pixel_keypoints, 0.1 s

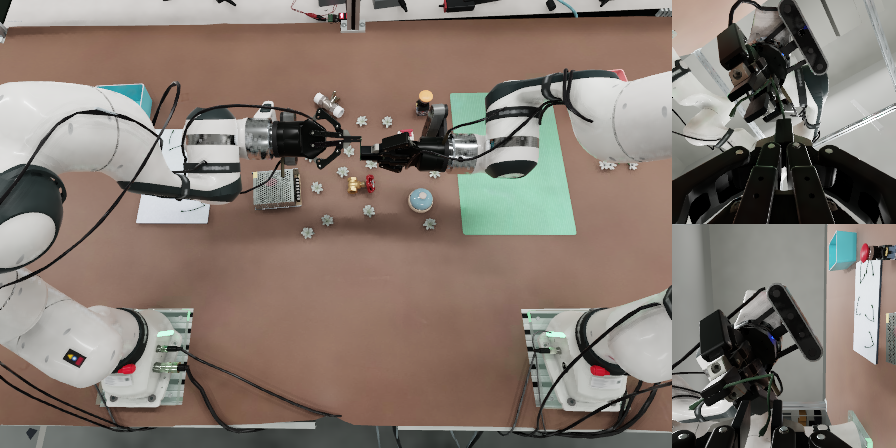R 66 -154 874, -100 -2 1, 0 35 94, 20. L 41 -179 847, 100 0 -3, 0 -98 -21, 3. Camera 1032, -3 -33 -94

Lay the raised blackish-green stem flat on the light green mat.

R582394504528386504526403510 L463374500519367501519380499
